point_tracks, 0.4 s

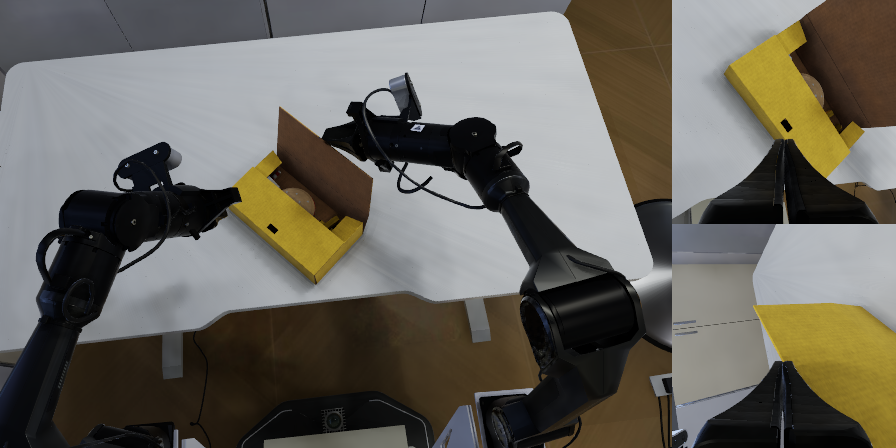R -6 -137 767, -84 -17 52, 39 47 79, 0. L -170 -20 711, 29 -7 96, 90 -32 -29, 0. Camera 854, -1 -36 -93
0: (403.1, 141.6, 0.704)
1: (329.8, 131.2, 0.759)
2: (335.0, 139.2, 0.774)
10: (165.4, 214.1, 0.597)
11: (222.9, 207.8, 0.708)
12: (211.2, 212.3, 0.714)

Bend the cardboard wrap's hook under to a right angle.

0: (396.3, 153.0, 0.704)
1: (323.6, 140.6, 0.758)
2: (328.8, 148.4, 0.774)
10: (165.6, 214.0, 0.597)
11: (223.0, 207.7, 0.708)
12: (211.3, 212.2, 0.714)
